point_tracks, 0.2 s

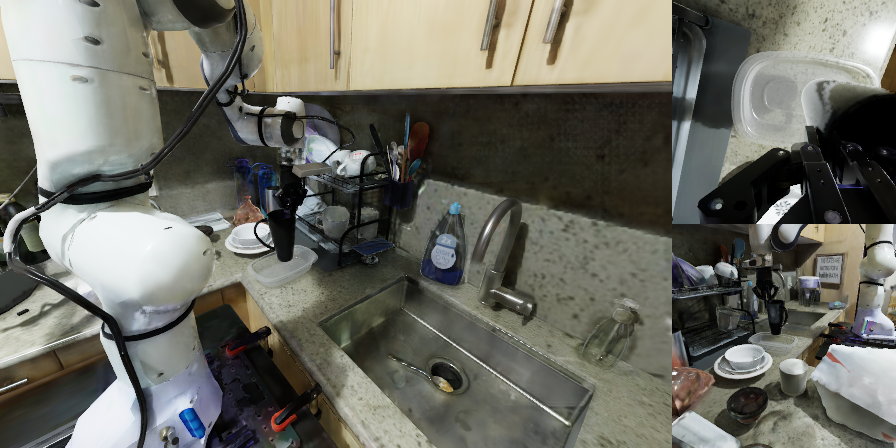R -146 -27 870, -6 94 35, -60 25 -76, 7. Camera 702, 2 -91 -41
0: (291.1, 179.0, 0.828)
1: (294.1, 214.9, 0.880)
2: (287.9, 216.8, 0.859)

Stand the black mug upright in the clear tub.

0: (291.5, 186.0, 0.857)
1: (292.6, 220.7, 0.905)
2: (288.2, 222.0, 0.889)
